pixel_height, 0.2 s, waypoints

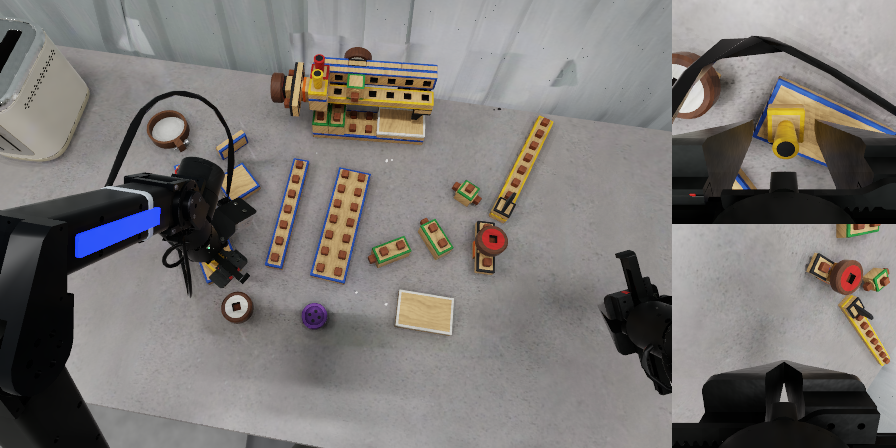R 362 574 110, 3 91 42, -28 -39 88, 0. L -204 718 214, 0 100 -2, -77 1 63, 53. Camera 757, 0 93 37, 100 0 0

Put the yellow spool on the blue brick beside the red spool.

R605307183500500500500 L217263029501500500497
